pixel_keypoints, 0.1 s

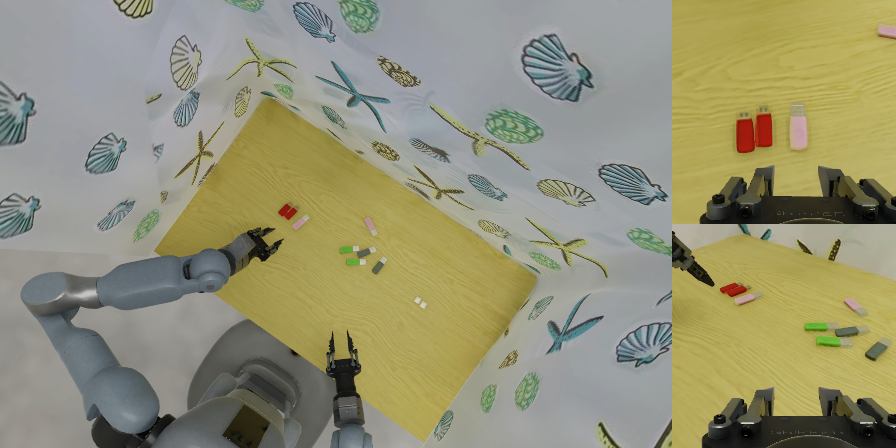R 11 305 1312, -9 -75 66, 99 -10 2, 37. L -171 33 1384, 44 -26 86, 65 76 -10, 37. Camera 1451, 0 -11 -99

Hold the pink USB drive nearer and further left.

R501712506487654506504649506 L426528505453521506443502505
